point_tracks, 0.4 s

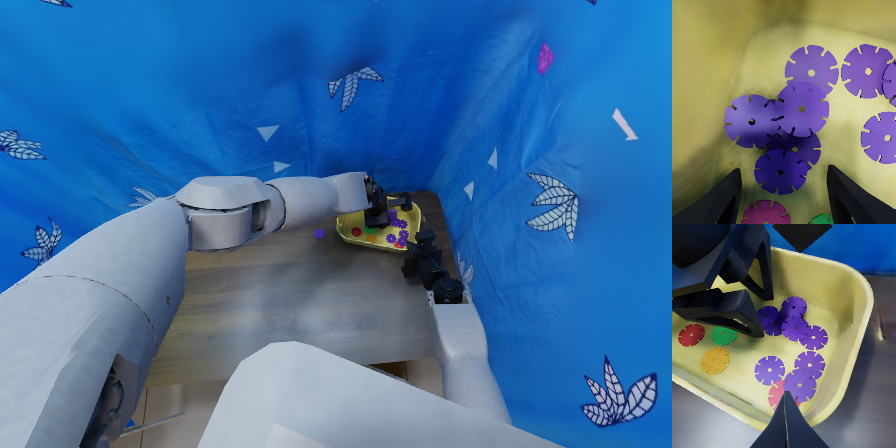R 206 61 941, -24 -51 82, 97 -19 17, 0. L 143 -17 1038, 34 33 88, 3 93 -37, 53. Base. Head 20 66. Camera 968, 0 -39 -92
0: (428.9, 272.2, 0.842)
1: (405.5, 246.2, 0.940)
2: (412.0, 244.8, 0.943)
10: (372.2, 203.6, 0.932)
11: (382.7, 229.4, 1.024)
12: (380.8, 207.8, 1.051)
base: (0.000, 0.000, 0.000)
head: (0.353, 1.160)

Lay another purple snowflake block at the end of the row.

0: (428.6, 272.2, 0.841)
1: (405.2, 246.9, 0.940)
2: (411.8, 245.5, 0.943)
10: (372.3, 204.0, 0.937)
11: (382.5, 225.3, 1.034)
12: (381.3, 212.2, 1.050)
